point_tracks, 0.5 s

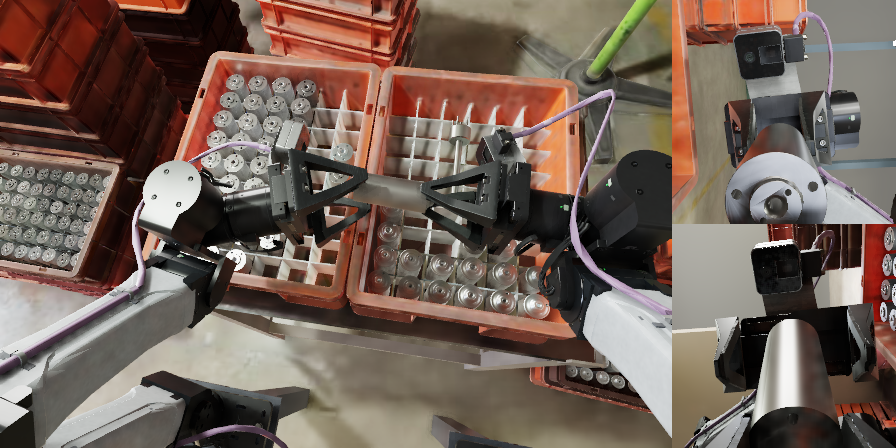R 105 -28 451, -97 -18 17, 8 42 91, 34. L 24 -33 462, 98 -18 -6, -11 -32 -94, 87. Camera 666, -10 -35 -93
0: (545.7, 218.4, 0.431)
1: (434.3, 186.9, 0.427)
2: (428.1, 209.9, 0.476)
10: (254.4, 213.6, 0.469)
11: (354.0, 174.1, 0.411)
12: (360.1, 210.9, 0.512)

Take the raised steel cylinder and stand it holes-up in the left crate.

0: (544.6, 221.4, 0.436)
1: (433.5, 194.7, 0.439)
2: (429.3, 209.1, 0.474)
10: (256.3, 212.6, 0.475)
11: (355.1, 169.8, 0.422)
12: (359.5, 210.7, 0.522)
